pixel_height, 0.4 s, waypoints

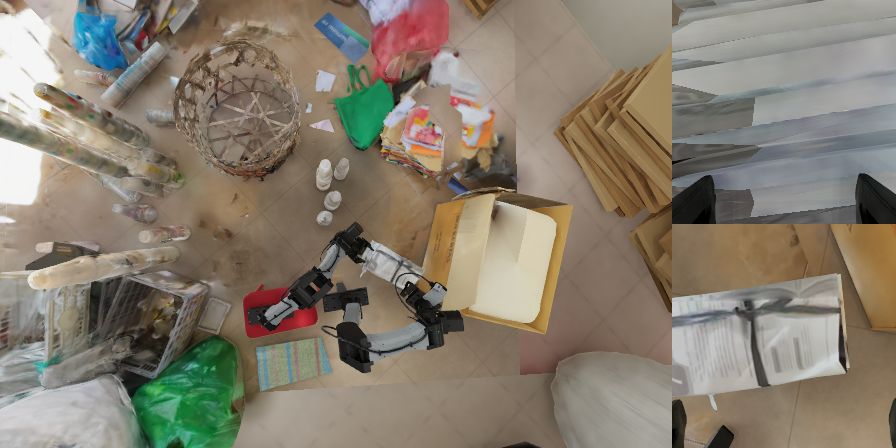R 409 878 -250, 23 92 32, 79 1 -61, 98. L 254 1085 -129, 76 49 -43, 56 -14 82, 67. Camera 1300, 9 100 2, 100 -9 0

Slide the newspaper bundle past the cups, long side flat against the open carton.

R418291422 L369261211497510497501
